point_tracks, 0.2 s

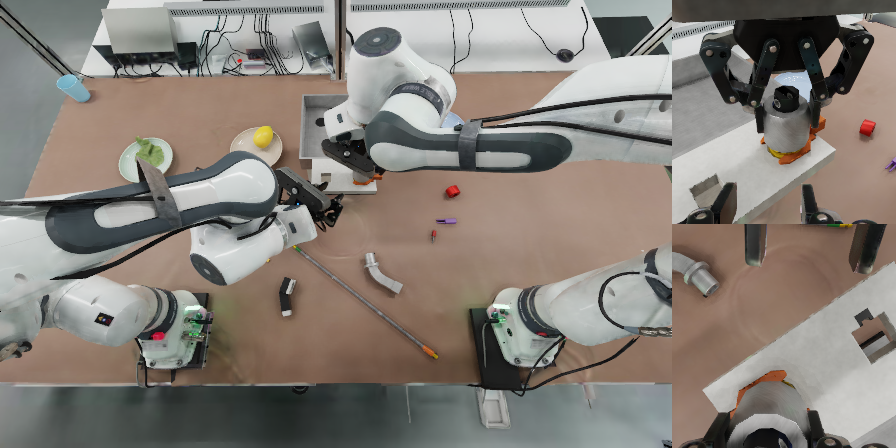R 70 -145 737, 3 35 94, -85 -48 21, 50. L -9 -76 689, 54 -44 72, 78 58 -23, 42. Camera 937, -1 -35 -94
0: (365.8, 139.9, 0.625)
1: (374.5, 174.7, 0.730)
2: (351.0, 162.8, 0.744)
10: (301.4, 212.9, 0.602)
11: (342.2, 200.1, 0.682)
12: (322.4, 185.8, 0.696)

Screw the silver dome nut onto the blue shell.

0: (365.6, 140.8, 0.626)
1: (366.1, 172.6, 0.735)
2: (357.4, 165.6, 0.743)
10: (301.3, 212.9, 0.602)
11: (342.2, 200.1, 0.682)
12: (322.4, 185.9, 0.696)
